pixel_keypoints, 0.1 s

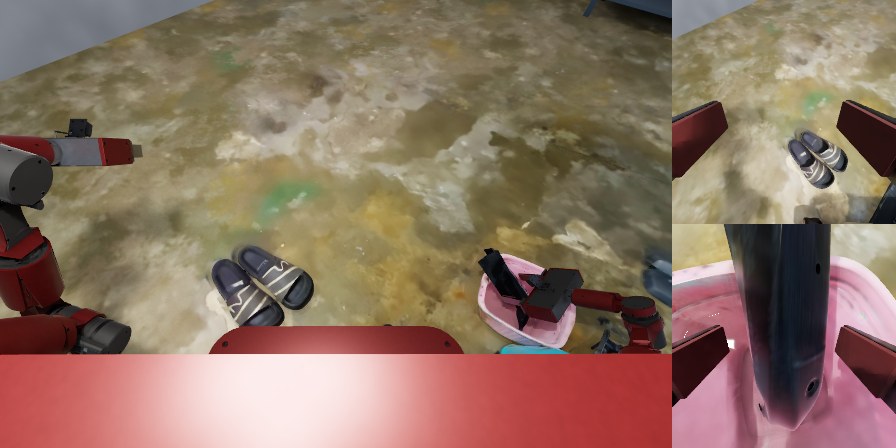R 540 192 961, -43 4 90, 71 -60 37, 91. L -440 -142 626, -4 -23 97, 100 -2 4, 92. Base. Camera 1048, 0 -56 -83

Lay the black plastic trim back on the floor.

R716604512665614510684575512 L229393500304391500249392500
